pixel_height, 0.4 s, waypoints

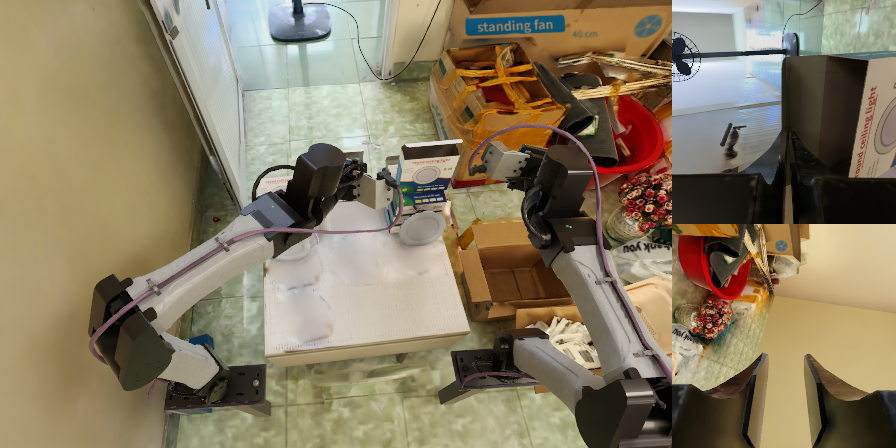R 418 591 491, 29 28 91, 14 -96 25, 29. L -13 583 496, 39 36 85, 3 92 -40, 2. Camera 896, -2 86 51, 100 2 0

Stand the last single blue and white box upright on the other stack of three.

R557158305500500500501 L309148326500503499498
